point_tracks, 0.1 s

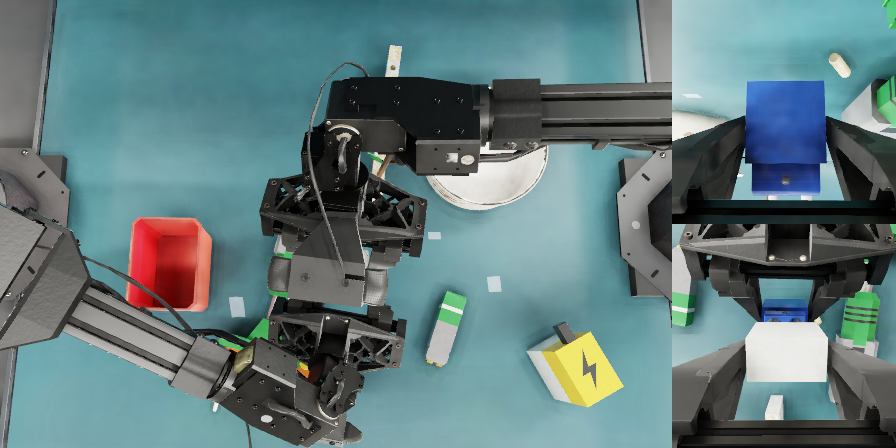R 9 40 619, 1 60 80, -98 -14 11, 45. L 16 83 731, 17 -48 86, -98 -16 10, 46. Camera 791, 0 -20 -98
0: (344.9, 188.8, 0.522)
1: (375.6, 267.1, 0.615)
2: (314.1, 258.1, 0.622)
10: (332.1, 356.1, 0.628)
11: (323.2, 286.5, 0.734)
12: (375.3, 295.7, 0.728)

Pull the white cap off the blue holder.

0: (359.0, 185.6, 0.525)
1: (374.2, 264.4, 0.619)
2: (326.0, 252.2, 0.625)
10: (332.2, 355.9, 0.628)
11: (328.3, 287.3, 0.734)
12: (370.0, 294.6, 0.728)
